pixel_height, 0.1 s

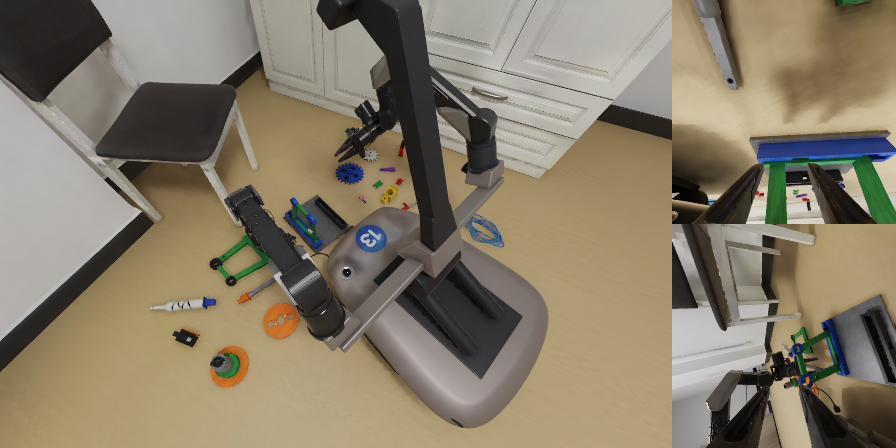R 16 745 761, -79 37 -49, 41 91 4, 29. L -149 985 535, 48 76 44, -65 -3 76, 44. Camera 1061, 0 85 53, 100 0 0

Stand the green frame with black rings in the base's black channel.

R339157316500500500500 L288245071493501511501
